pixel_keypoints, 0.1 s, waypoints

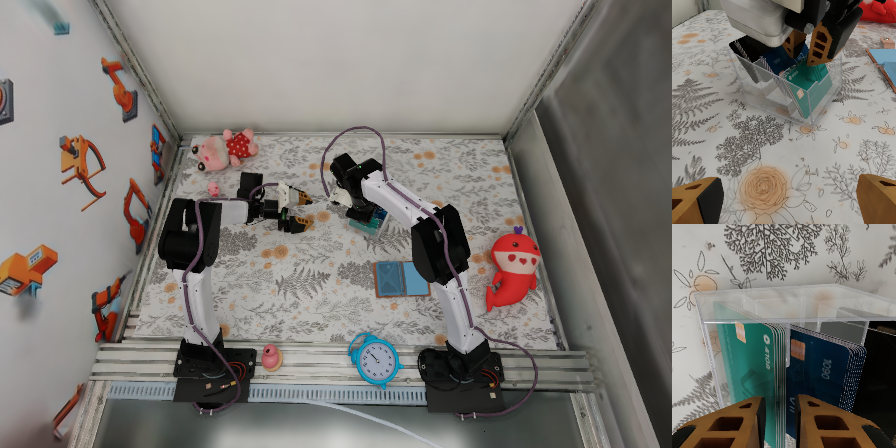R 89 -29 1023, 16 30 94, 43 -88 20, 14. L -79 -35 1030, 97 6 26, 8 86 -50, 66. Camera 946, -1 -48 -87

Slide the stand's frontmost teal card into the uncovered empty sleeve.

R526461504529489504533477503 L432478500474503497473462502
